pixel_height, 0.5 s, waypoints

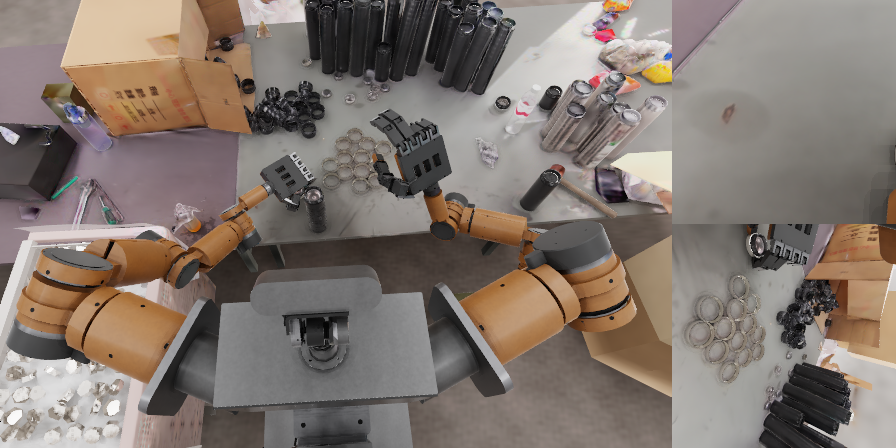R 108 836 674, -59 46 66, -19 72 -67, 84, tips -93 -67 155, -127 -154 154, -104 -175 151, -37 -90 43, -19 -109 35. L -172 1235 765, -17 98 9, 22 -5 98, 49, tips -93 72 151, -114 135 145, -82 147 149, -37 91 43, -18 109 35. Camera 1251, -2 89 45, 100 2 0

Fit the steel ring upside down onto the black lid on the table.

R381143415500500500499t500500500m500499500r500500500 L296192016499500500510t499501500i499502502m495508503r500500500l500500500
